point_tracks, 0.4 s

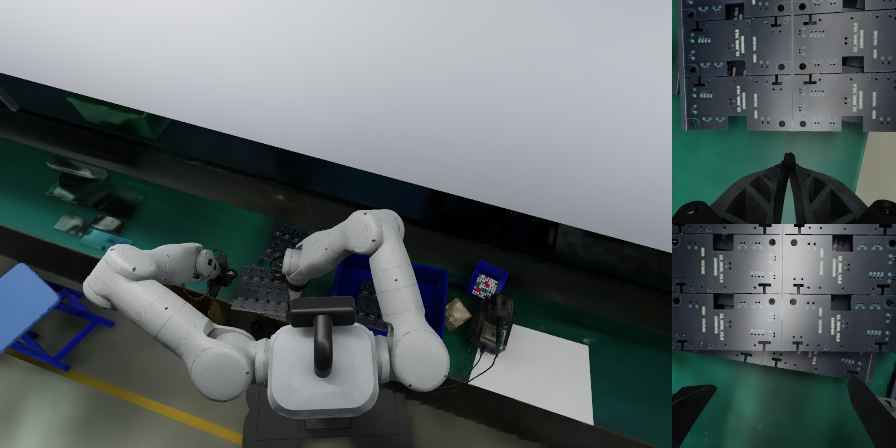R -147 234 1307, -16 46 87, 12 -87 48, 82. L -376 206 1316, 15 37 92, -12 93 -36, 5. Camera 1321, 1 -48 -88
0: (297.0, 278.8, 1.203)
1: (291.9, 304.2, 1.283)
2: (297.0, 276.7, 1.332)
10: (215.2, 273.4, 1.206)
11: (229.7, 285.2, 1.312)
12: (231.2, 278.5, 1.321)

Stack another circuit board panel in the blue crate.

0: (296.3, 278.8, 1.204)
1: (291.2, 304.1, 1.284)
2: (296.4, 276.6, 1.333)
10: (214.6, 273.4, 1.207)
11: (229.2, 285.0, 1.313)
12: (230.6, 278.5, 1.322)
